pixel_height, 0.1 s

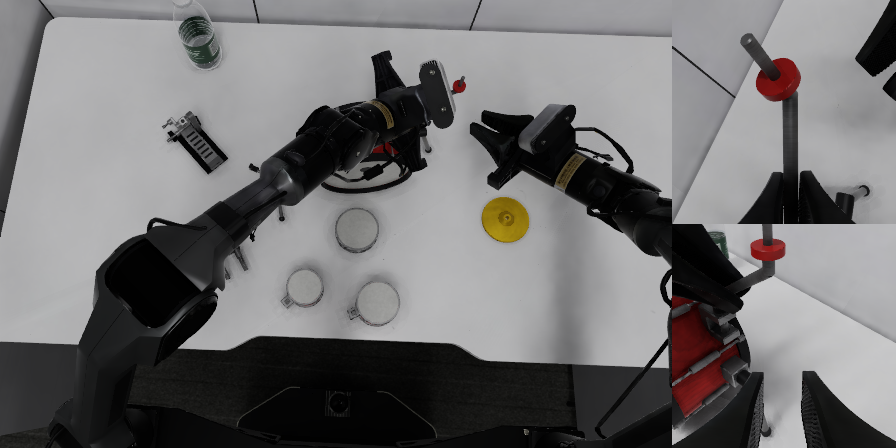R 216 709 345, -69 33 65, 68 0 73, 18. L 126 697 374, 57 62 54, 34 41 -84, 7. Camera 864, 0 96 27, 100 0 0

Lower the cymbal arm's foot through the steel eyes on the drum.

R484126155500500500501 L423105163500500500512
